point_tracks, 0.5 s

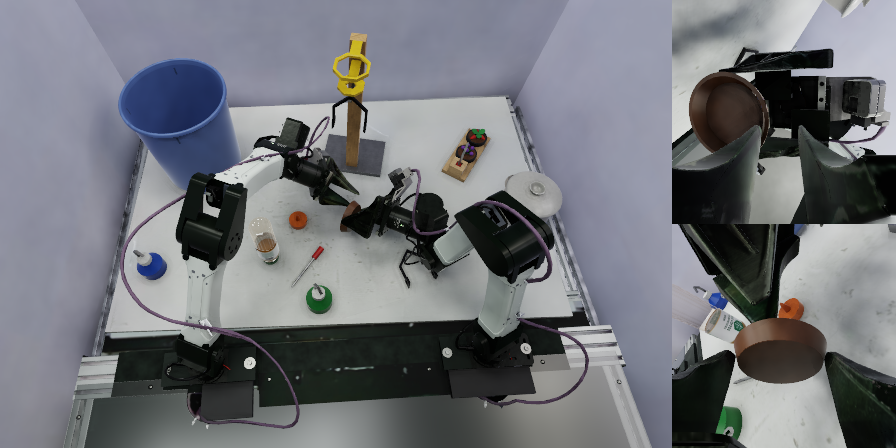R 43 -20 990, -87 -38 32, 43 -24 87, 83. L 36 -62 972, 87 31 38, 47 -75 -46, 32. Camera 957, 0 -47 -88
0: (399.1, 235.0, 0.951)
1: (345.2, 220.8, 0.945)
2: (361.7, 211.5, 1.035)
10: (305.7, 180.1, 0.926)
11: (356.3, 189.2, 0.960)
12: (345.7, 206.3, 0.984)

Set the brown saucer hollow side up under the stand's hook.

0: (399.1, 235.0, 0.951)
1: (348.7, 218.9, 0.963)
2: (358.7, 213.2, 1.017)
10: (306.9, 181.2, 0.936)
11: (356.5, 190.2, 0.973)
12: (345.9, 206.9, 0.996)
